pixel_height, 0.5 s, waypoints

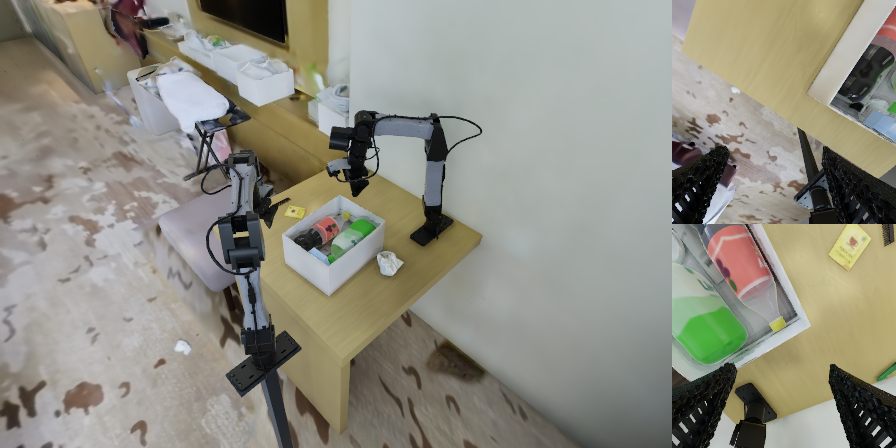R 55 827 1108, -12 99 0, -26 -3 97, 93. L -255 820 911, -2 99 15, 96 6 -27, 93. Camera 1040, 0 67 74, 100 0 0

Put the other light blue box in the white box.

R355184219500500499501 L256221220500500500501
